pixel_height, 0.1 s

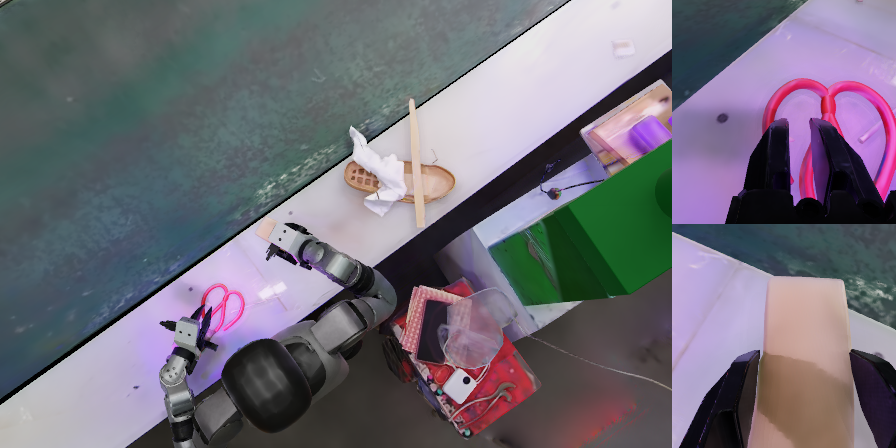R -127 1421 193, -60 71 36, 48 -3 88, 50. L -291 1427 29, 29 48 83, 94 -1 -33, 11. Camera 1468, 0 99 15, 100 0 0

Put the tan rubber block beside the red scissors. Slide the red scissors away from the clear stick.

R280237047500500500480 L212308045489504503516
